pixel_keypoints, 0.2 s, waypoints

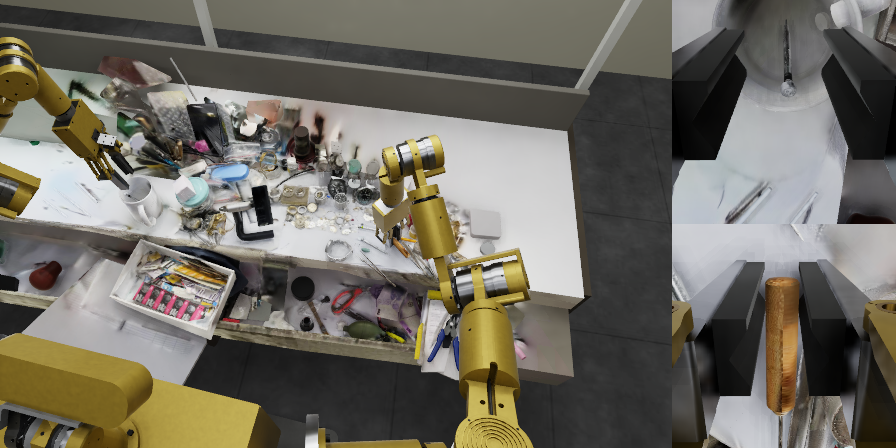R 147 38 1227, 12 40 91, 78 -61 17, 14. L -518 -114 1165, 16 50 85, -4 87 -50, 33. Camera 1099, 0 -50 -87

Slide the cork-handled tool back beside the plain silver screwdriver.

R555493500550529500562514501 L262384500288446498293416501
